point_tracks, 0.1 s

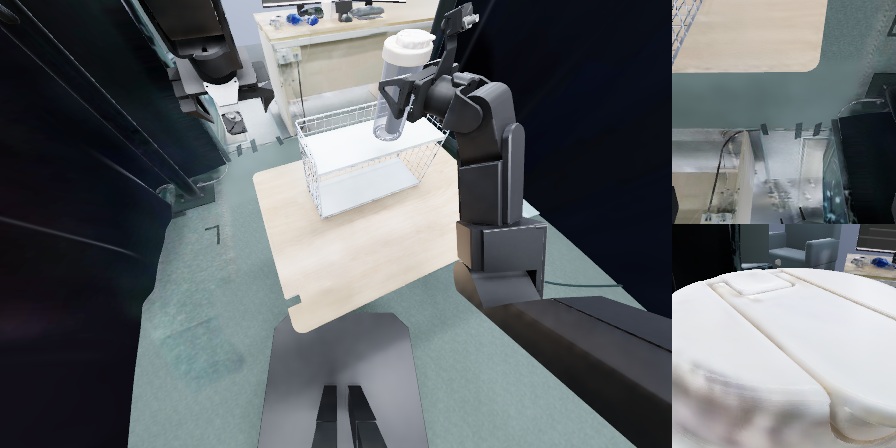R 119 -284 375, -62 -62 47, 78 -55 30, 67. L -194 -222 370, -16 12 98, -93 32 -19, 99. Base. Camera 544, 0 -50 -86
0: (450.6, 100.3, 0.318)
1: (380.3, 88.8, 0.362)
2: (410.2, 74.5, 0.387)
10: (206.3, 47.9, 0.253)
11: (205.5, 117.5, 0.359)
12: (268.0, 105.2, 0.382)
base: (0.000, 0.000, 0.000)

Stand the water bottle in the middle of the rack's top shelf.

0: (440.9, 92.6, 0.331)
1: (377.9, 80.0, 0.378)
2: (403.1, 69.8, 0.399)
10: (206.3, 47.9, 0.252)
11: (205.6, 117.5, 0.359)
12: (268.0, 105.2, 0.381)
